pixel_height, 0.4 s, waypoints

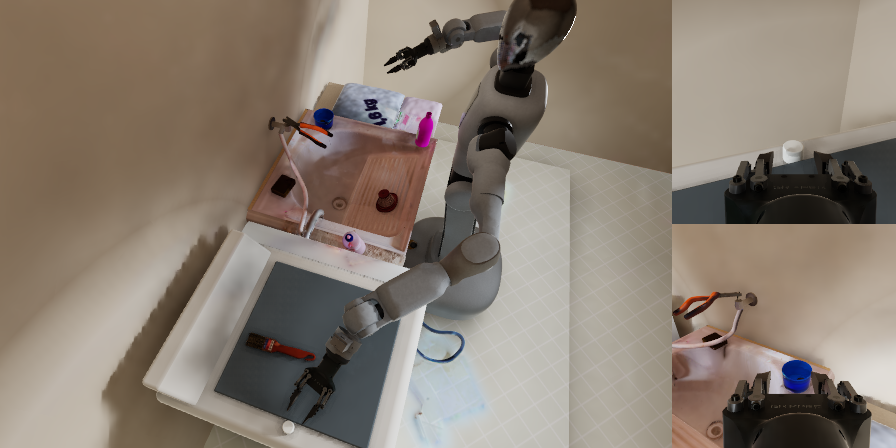R 218 973 1425, -89 42 -18, -20 0 98, 49. L -101 1079 125, -57 37 -73, -79 -1 62, 49. Camera 1261, 0 84 55, 100 0 0

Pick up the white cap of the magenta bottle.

R388068288500500500501 L292422169500500500495
